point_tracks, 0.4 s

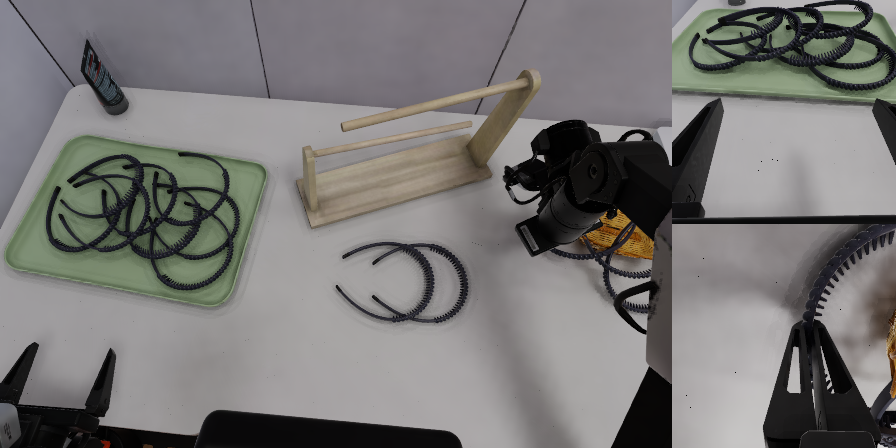R 329 28 690, 17 33 93, 91 -41 -2, 4. L -332 164 546, 7 -83 56, 100 6 -3, 94. Camera 657, 0 -45 -89
0: (568.5, 215.0, 0.579)
1: (537.2, 244.7, 0.691)
2: (551.0, 238.5, 0.690)
10: (26.1, 463.9, 0.479)
11: (115.0, 358.3, 0.544)
12: (25.9, 351.9, 0.547)

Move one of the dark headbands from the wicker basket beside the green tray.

0: (583.9, 200.4, 0.572)
1: (552.8, 233.9, 0.682)
2: (564.8, 228.8, 0.681)
